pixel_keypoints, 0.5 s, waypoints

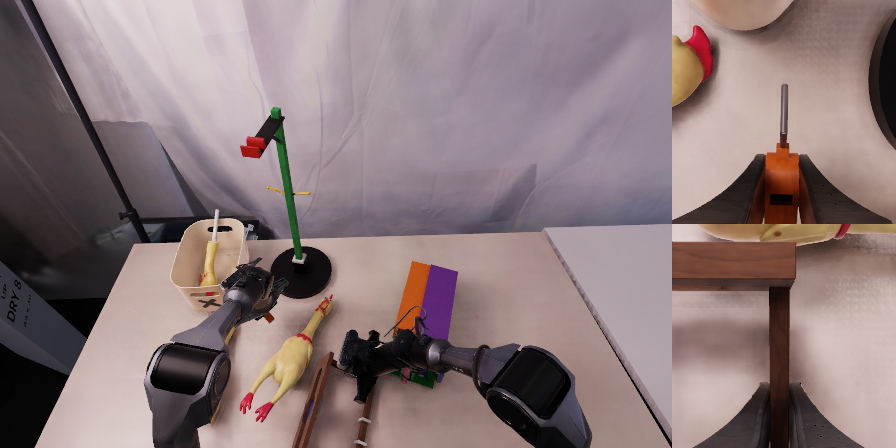R 35 353 849, -51 49 71, 27 -69 67, 9. L -194 224 923, -12 47 87, 71 -58 41, 18. Camera 894, -2 -70 -71

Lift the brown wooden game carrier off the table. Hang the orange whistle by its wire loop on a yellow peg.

R549692397511722396514711393 L411561437424544453417549470
